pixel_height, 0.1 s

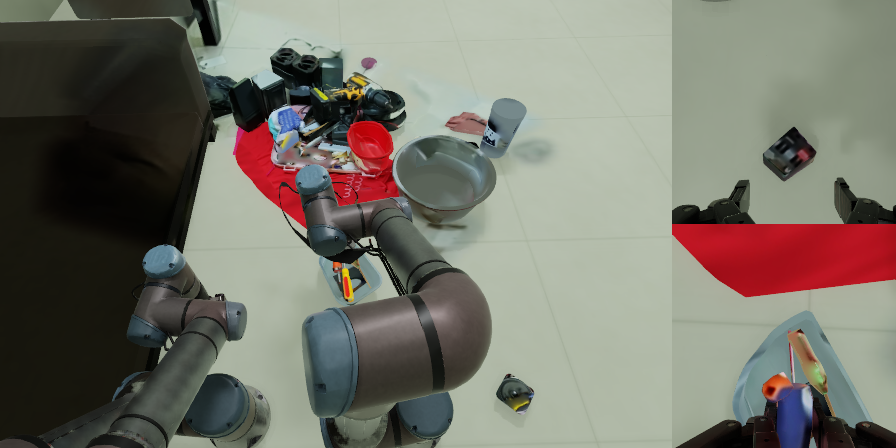R -14 946 553, 16 99 1, 99 -16 4, 30. L -368 1007 383, 0 100 0, -99 0 -14, 71. Camera 1066, -1 83 56, 100 2 0

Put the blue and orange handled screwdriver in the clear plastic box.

R337255083500502500470 L206316059500500500501
